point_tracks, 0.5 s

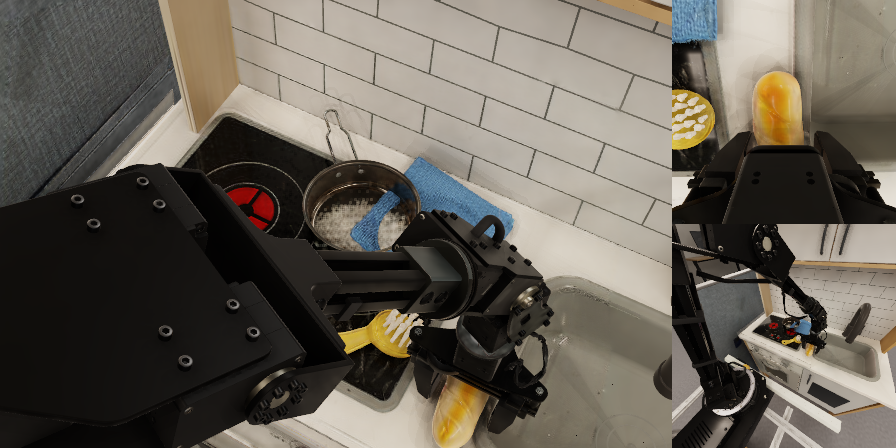R 97 128 620, 0 59 81, 87 40 -29, 49. Camera 598, 0 -56 -83
0: (491.4, 315.4, 0.523)
1: (424.7, 375.4, 0.630)
2: (509.6, 418.3, 0.610)

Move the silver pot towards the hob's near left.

0: (465.8, 239.9, 0.497)
1: (397.9, 316.7, 0.604)
2: (488.4, 357.7, 0.585)
